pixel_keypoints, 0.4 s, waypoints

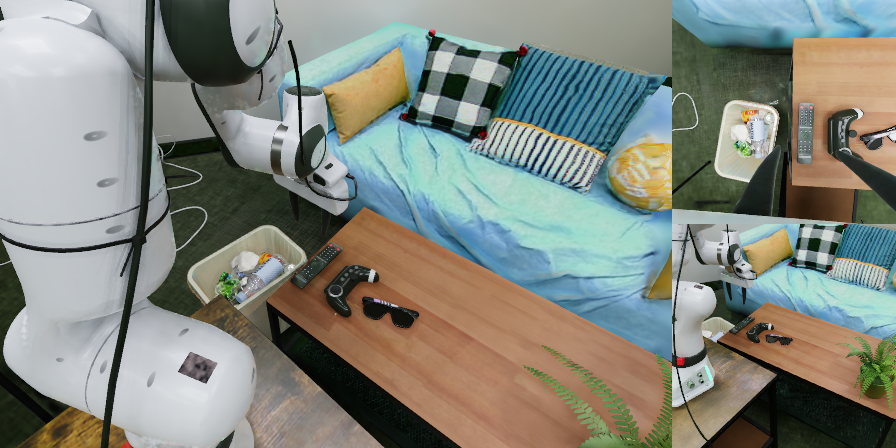R -64 1 921, -1 71 71, 79 44 -43, 81. Camera 808, 1 -71 -71

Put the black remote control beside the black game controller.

R474447504460488505492515502
